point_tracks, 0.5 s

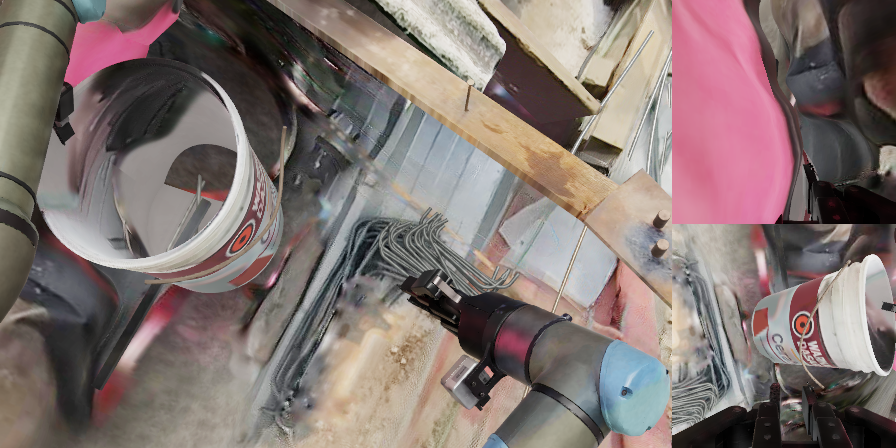R 98 82 918, -54 -23 81, -55 -63 -54, 21. L -399 -137 1081, 17 70 69, -84 -27 48, 20. Camera 1242, 0 -37 -93
0: (485.7, 324.1, 0.821)
1: (424.7, 300.8, 0.929)
2: (408.4, 281.4, 0.907)
10: (20.3, 57.5, 0.998)
11: (49.3, 126.1, 1.091)
12: (67.8, 132.0, 1.071)

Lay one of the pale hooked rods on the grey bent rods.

0: (485.8, 324.1, 0.821)
1: (424.6, 300.7, 0.929)
2: (408.5, 281.5, 0.907)
10: (33.6, 57.1, 0.973)
11: (63.7, 128.3, 1.062)
12: (73.9, 131.5, 1.053)
